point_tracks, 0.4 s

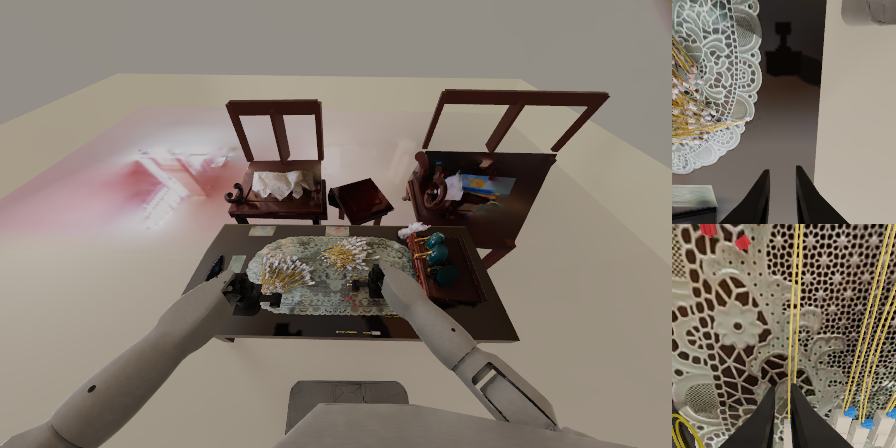R 170 308 897, 1 63 77, 2 -77 63, 10. L -280 294 712, -1 64 77, -3 77 -64, 17. Base. Camera 914, 0 -63 -78
0: (378.6, 282.5, 0.805)
1: (374.8, 297.1, 0.888)
2: (374.1, 290.3, 0.907)
10: (244.6, 295.4, 0.620)
11: (254.7, 313.4, 0.701)
12: (257.7, 302.4, 0.724)
base: (0.000, 0.000, 0.000)

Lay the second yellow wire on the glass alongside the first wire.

0: (378.1, 282.5, 0.805)
1: (374.3, 297.1, 0.889)
2: (373.6, 290.4, 0.908)
10: (244.5, 295.3, 0.620)
11: (254.6, 313.4, 0.700)
12: (257.7, 302.3, 0.724)
